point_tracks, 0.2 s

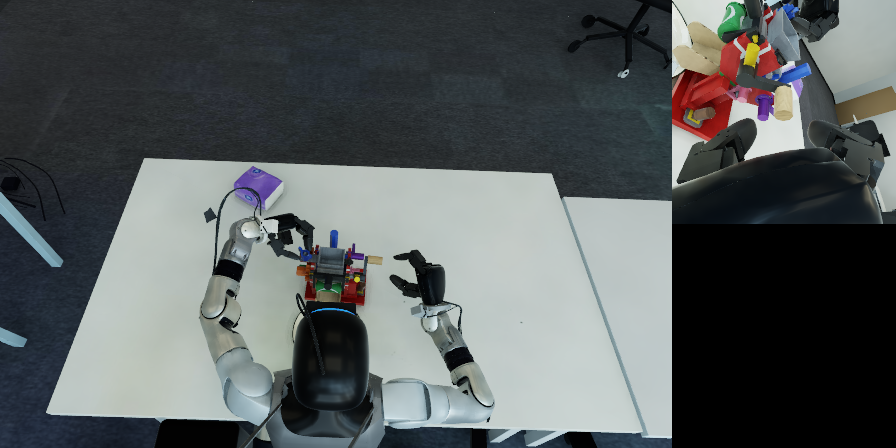R 145 103 992, -81 -32 49, 9 -90 -43, 45, tips -16 57 131, -17 111 128, -50 43 60. L -80 69 994, 59 80 11, 70 -57 43, 25, tips 7 65 124, 8 97 130, 45 40 55. Camera 1053, 3 -56 -83
0: (443.0, 286.5, 0.933)
1: (394.2, 278.3, 1.006)
2: (398.2, 255.4, 0.978)
3: (-0.016, 0.057, 0.131)
4: (-0.017, 0.111, 0.128)
5: (-0.050, 0.043, 0.060)
10: (272.9, 212.7, 0.981)
11: (309.7, 247.3, 1.004)
12: (296.1, 258.4, 0.985)
13: (0.007, 0.065, 0.124)
14: (0.008, 0.097, 0.130)
15: (0.045, 0.040, 0.055)

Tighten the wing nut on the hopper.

0: (443.0, 286.5, 0.933)
1: (394.3, 277.9, 1.006)
2: (398.1, 256.0, 0.979)
4: (-0.018, 0.112, 0.128)
10: (276.8, 211.6, 0.965)
11: (312.4, 246.6, 1.003)
12: (296.6, 259.3, 0.982)
13: (0.006, 0.066, 0.124)
14: (0.008, 0.096, 0.130)
